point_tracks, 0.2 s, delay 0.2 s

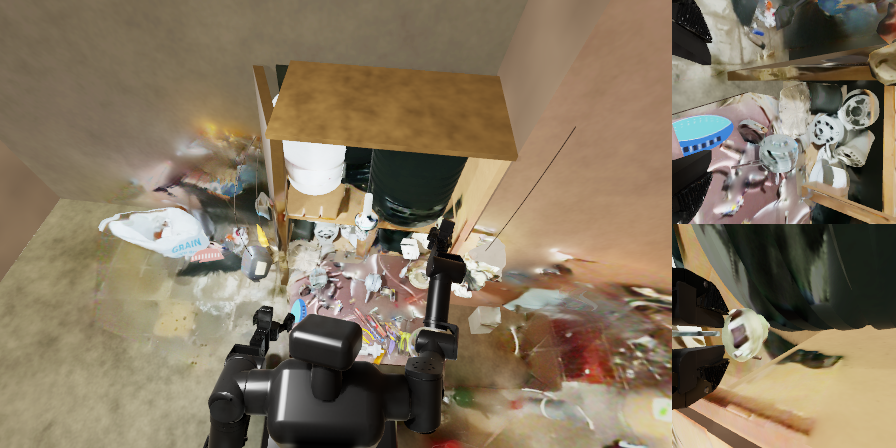R 455 34 1520, 32 -35 88, 92 32 -21, 19. L -230 349 1422, 15 -32 94, 98 15 -10, 82. Camera 1547, 1 -56 -83
0: (439.2, 242.9, 1.414)
1: (436.6, 230.4, 1.524)
2: (445.4, 233.3, 1.516)
10: (269.6, 327.6, 1.309)
11: (291.5, 312.3, 1.416)
12: (267.2, 307.7, 1.427)

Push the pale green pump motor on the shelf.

0: (439.7, 240.2, 1.423)
1: (437.0, 228.0, 1.532)
2: (445.7, 230.8, 1.524)
